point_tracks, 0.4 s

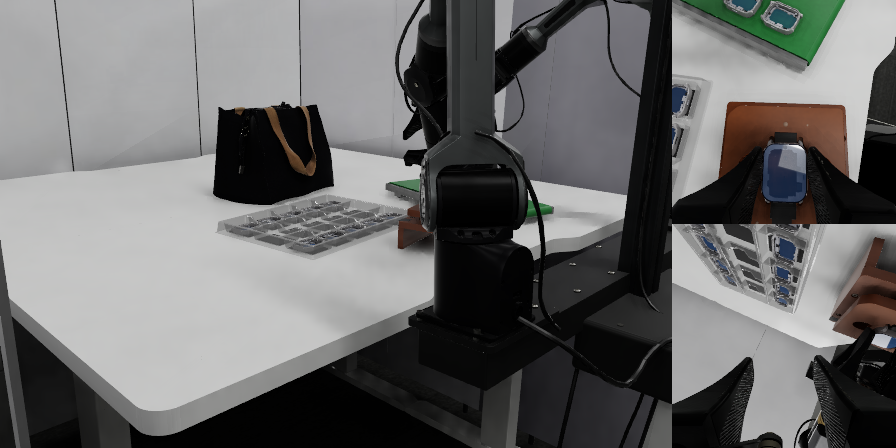R 148 -145 1080, -69 63 -37, 72 54 -44, 49. L 193 -45 997, 26 72 64, 84 15 -52, 36. Camera 302, 0 -96 -27
0: (463.2, 102.3, 1.124)
1: (405.8, 131.2, 1.095)
2: (437.0, 150.2, 1.065)
10: (444.6, 135.6, 0.920)
11: (472.7, 198.4, 0.982)
12: (439.7, 193.8, 1.011)

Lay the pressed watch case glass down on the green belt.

0: (463.6, 105.2, 1.121)
1: (404.0, 133.6, 1.099)
2: (433.9, 147.3, 1.055)
10: (426.4, 107.1, 0.918)
11: (460.9, 164.1, 0.987)
12: (429.4, 172.5, 1.000)
